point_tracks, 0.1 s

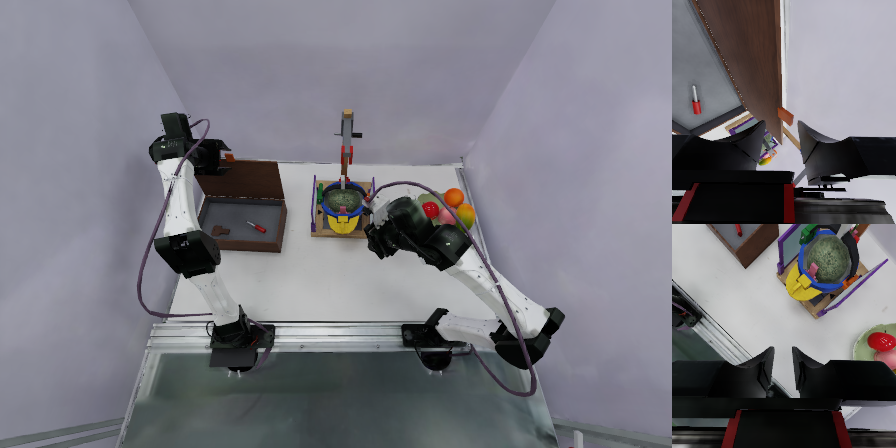R 109 50 779, -51 -8 85, 70 -61 37, 32. L -357 -210 894, 2 -18 98, 4 -98 -18, 54. Camera 973, 2 -50 -87
0: (405.8, 248.3, 0.677)
1: (368.7, 247.5, 0.770)
2: (380.6, 235.9, 0.789)
10: (208.0, 157.0, 0.776)
11: (225.1, 147.3, 0.887)
12: (225.9, 170.8, 0.901)

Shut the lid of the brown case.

0: (405.8, 248.4, 0.677)
1: (368.6, 247.6, 0.770)
2: (380.7, 235.9, 0.789)
10: (212.3, 156.9, 0.803)
11: (228.7, 148.0, 0.915)
12: (229.1, 170.6, 0.928)
